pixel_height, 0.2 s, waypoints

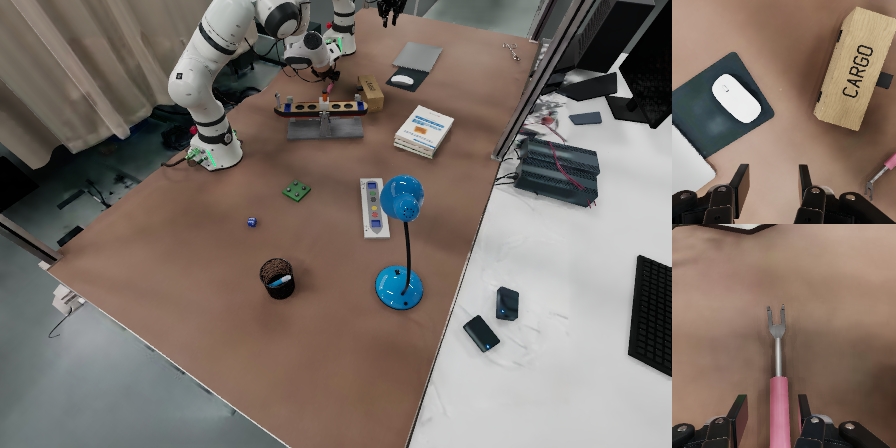R -40 796 1463, 15 77 62, 96 3 -28, 44. L 234 566 1510, 0 100 0, -89 0 -46, 43. Camera 849, -1 81 59, 100 1 0

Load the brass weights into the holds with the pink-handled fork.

R331084019499497497499 L390023283500500499499
